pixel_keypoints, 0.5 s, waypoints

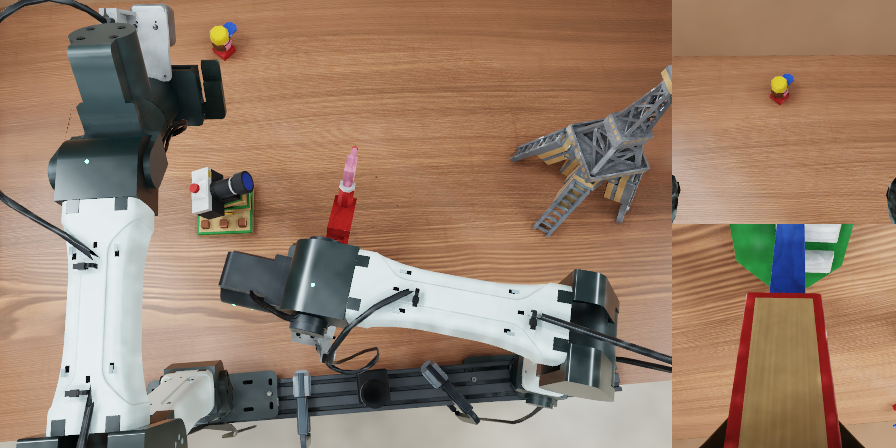R -5 55 722, 8 -13 99, -98 -19 5, 31. L -204 -190 656, -1 -60 80, 100 -2 0, 88. Camera 883, -1 -31 -95

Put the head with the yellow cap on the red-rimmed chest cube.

R493595530514557523490551522 L311334500383272500293275500
